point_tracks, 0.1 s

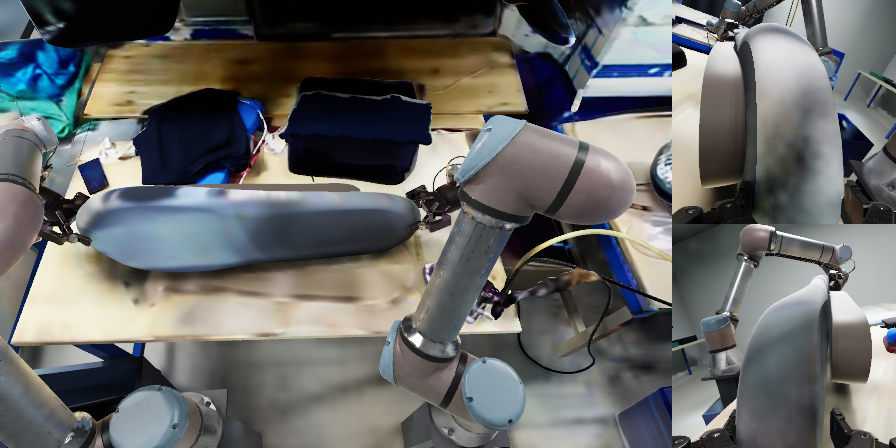R 172 -12 1051, -91 41 -7, -35 -65 68, 70. L -549 19 955, 86 47 17, -17 60 -78, 74. Camera 1004, -1 -52 -86
0: (445.2, 199.9, 1.059)
1: (411.7, 230.8, 1.021)
2: (395.6, 208.2, 1.082)
10: (48.7, 207.3, 0.934)
11: (86.5, 245.0, 0.918)
12: (111.6, 220.0, 0.991)

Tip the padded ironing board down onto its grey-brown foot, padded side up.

0: (444.7, 199.0, 1.062)
1: (408.8, 221.4, 1.022)
2: (399.5, 214.1, 1.066)
10: (60.0, 205.5, 0.980)
11: (95.0, 233.1, 0.952)
12: (111.8, 225.3, 1.002)
